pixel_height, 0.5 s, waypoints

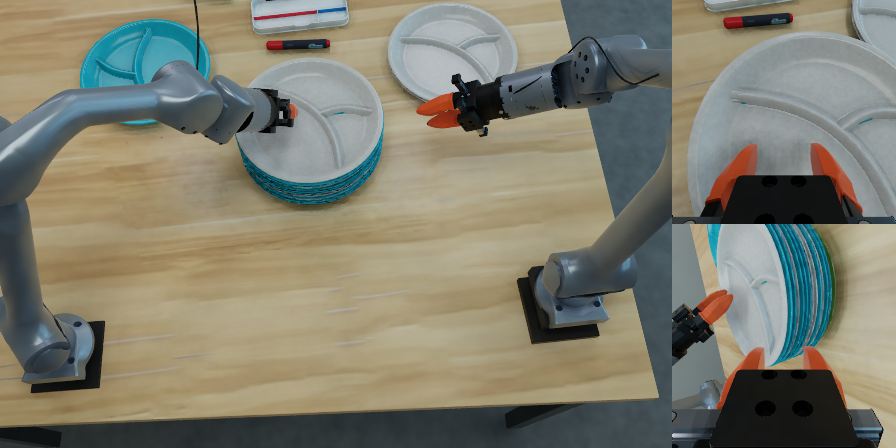R 133 827 559, -80 58 16, 57 81 -11, 30. L -115 868 601, 21 81 54, 97 -12 -19, 44. Camera 999, -2 91 41, 100 2 0

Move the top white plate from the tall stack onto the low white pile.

R427118168499500500499 L280113126500499500499
